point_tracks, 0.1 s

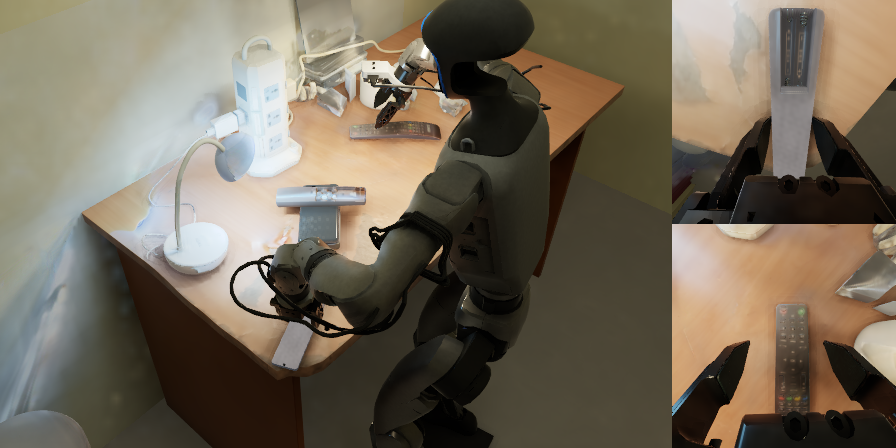R 94 -247 1483, -50 64 58, 1 -67 74, 80. L -58 164 1115, 7 61 79, 96 18 -22, 44. Camera 898, 0 -73 -68
0: (407.7, 72.6, 1.413)
1: (378.5, 126.4, 1.446)
2: (377.0, 102.1, 1.520)
10: (293.2, 283.0, 1.020)
11: (320.0, 325.1, 1.108)
12: (283.8, 317.2, 1.122)

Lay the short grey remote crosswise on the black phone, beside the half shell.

0: (412.3, 72.2, 1.423)
1: (383.4, 125.7, 1.457)
2: (381.9, 101.0, 1.532)
10: (293.7, 277.2, 1.019)
11: (316.0, 319.4, 1.108)
12: (288.7, 312.7, 1.120)
